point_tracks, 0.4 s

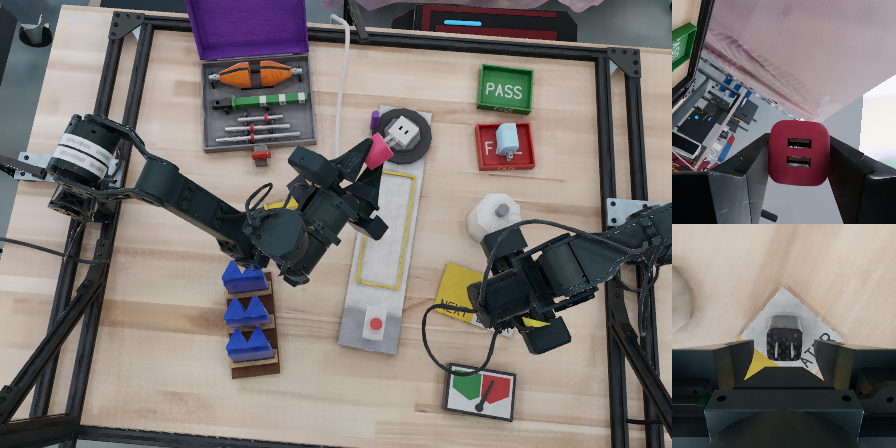R 280 114 916, -1 26 97, 35 90 -24, 51. L 51 -98 798, 58 -80 14, -51 -49 -71, 32. Camera 964, 0 -26 -97
0: (536.4, 283.0, 0.800)
1: (501.1, 274.6, 0.925)
2: (520.1, 316.0, 0.907)
10: (322.3, 223.1, 0.781)
11: (363.5, 143.1, 0.780)
12: (380.8, 164.5, 0.816)

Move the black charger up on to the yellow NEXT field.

0: (534.1, 284.1, 0.809)
1: (499.6, 275.7, 0.933)
2: (518.3, 316.5, 0.916)
10: (322.3, 222.9, 0.781)
11: (365.2, 145.2, 0.783)
12: (379.1, 162.4, 0.813)
